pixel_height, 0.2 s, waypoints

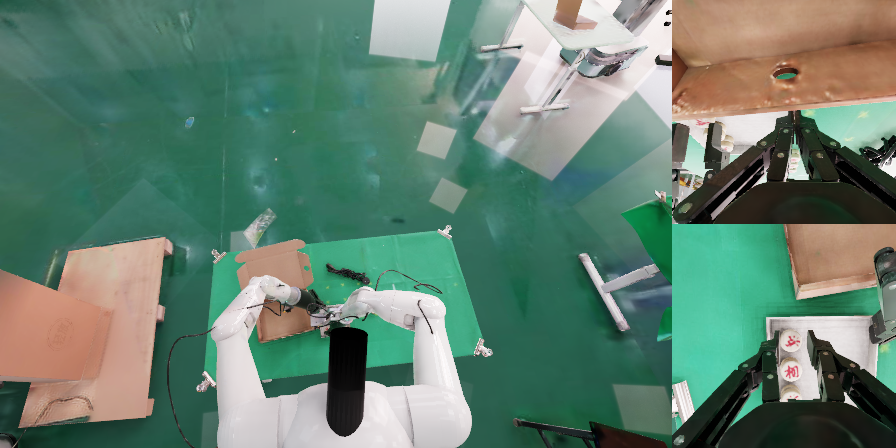R -66 1403 252, -34 94 -4, -9 1 100, 30. L -82 1417 350, 45 89 5, -9 0 100, 2. Camera 1442, -2 88 48, 100 2 0

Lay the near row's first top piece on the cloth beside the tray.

R327329029500500498499 L323306025499501500498
